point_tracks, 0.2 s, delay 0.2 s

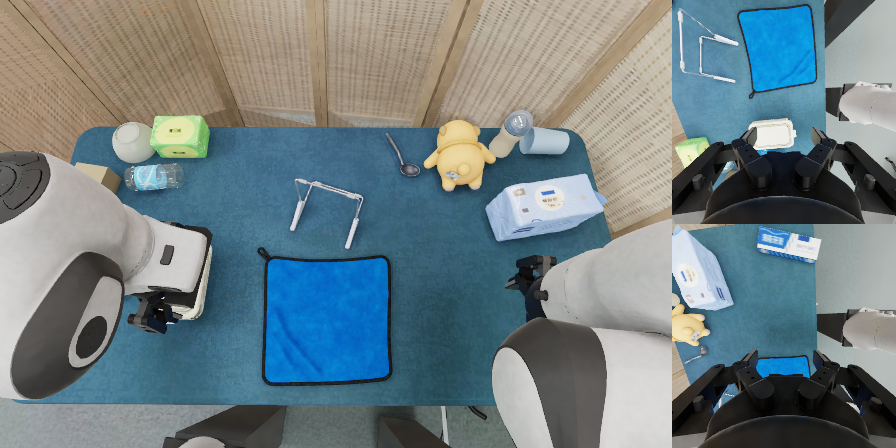R 261 137 528, 1 35 94, -11 93 -35, 85. L -233 94 552, 0 36 93, -12 92 -36, 85. Camera 849, 0 -35 -94
0: (562.6, 306.5, 0.416)
1: (513.0, 282.3, 0.546)
2: (517.9, 356.0, 0.510)
10: (144.4, 265.0, 0.441)
11: (173.4, 320.6, 0.533)
12: (192.1, 252.6, 0.571)

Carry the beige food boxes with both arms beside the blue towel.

0: (532.2, 304.0, 0.428)
1: (488.5, 280.9, 0.559)
2: (491.8, 352.8, 0.522)
10: (139.3, 264.3, 0.449)
11: (170.2, 319.2, 0.542)
12: (188.8, 252.3, 0.580)
